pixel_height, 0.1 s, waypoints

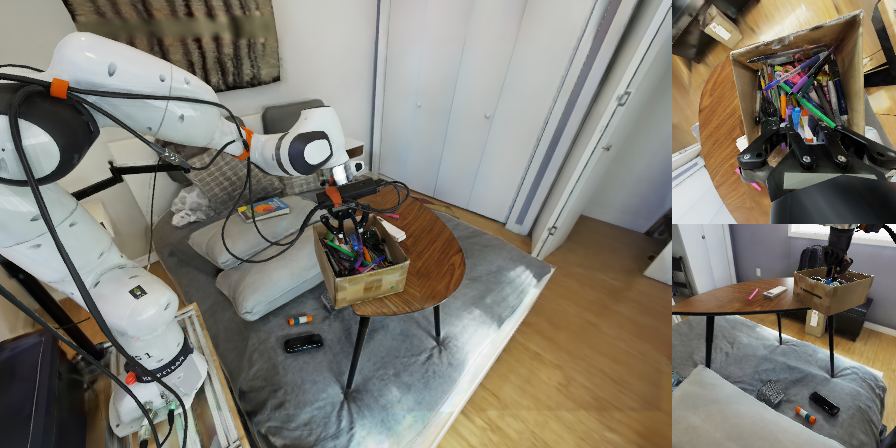R 45 470 594, 25 96 -15, -96 23 -15, 28. Camera 575, 0 58 82, 100 0 0

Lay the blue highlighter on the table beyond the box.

R355245085498500501501
